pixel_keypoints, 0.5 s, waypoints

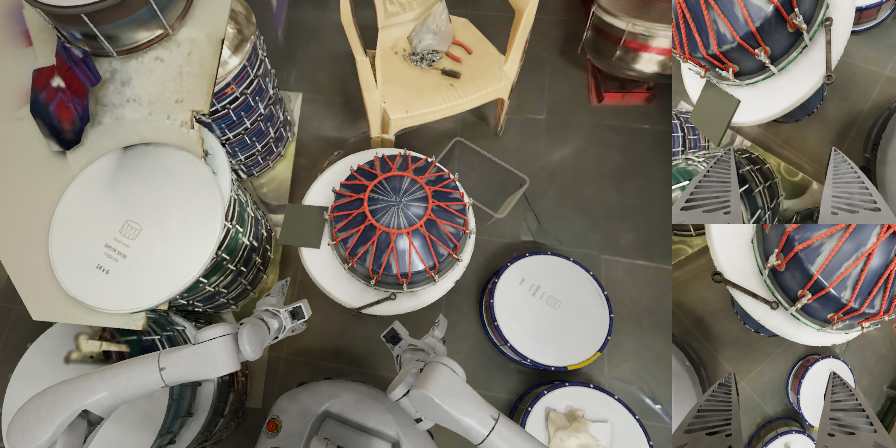R 220 279 1003, 26 -4 97, 67 -72 -20, 119. L -111 212 1078, 21 -5 98, 36 93 -3, 119. Base. Camera 1204, -8 -32 -94

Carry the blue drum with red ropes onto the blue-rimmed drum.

R585691500568693500607638500 L443635500 B523508491
